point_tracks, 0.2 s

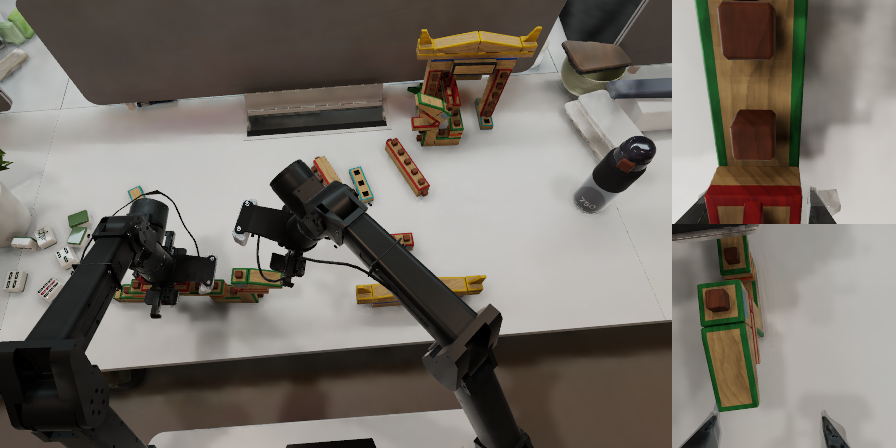R -103 48 791, -48 34 81, 14 -88 45, 49. L -327 126 885, 1 46 89, -1 89 -46, 43. Camera 903, -2 -46 -89
0: (307.5, 228.7, 0.694)
1: (275.8, 267.6, 0.776)
2: (283.4, 233.3, 0.807)
10: (153.3, 263.8, 0.778)
11: (173.4, 300.8, 0.870)
12: (178.8, 271.3, 0.899)

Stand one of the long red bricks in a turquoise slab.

0: (310.8, 227.2, 0.697)
1: (277.5, 265.2, 0.779)
2: (287.7, 231.9, 0.811)
10: (151.1, 262.2, 0.769)
11: (171.5, 300.3, 0.861)
12: (177.2, 269.9, 0.890)
